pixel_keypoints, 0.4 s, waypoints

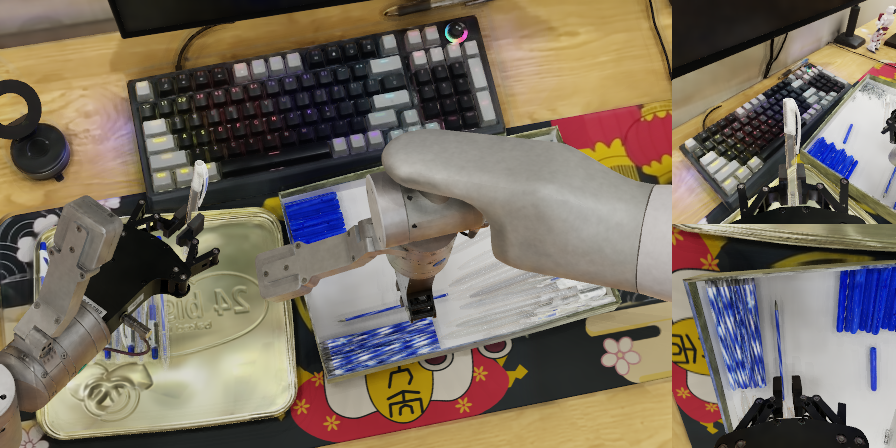R 71 66 1078, 0 33 94, -23 -92 32, 9. L -137 -1 1001, 55 -60 58, 82 52 -25, 8. Camera 1075, 0 -33 -94

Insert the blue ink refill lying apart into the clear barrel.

R581567529575635527568602525 L265624500361508501343490499
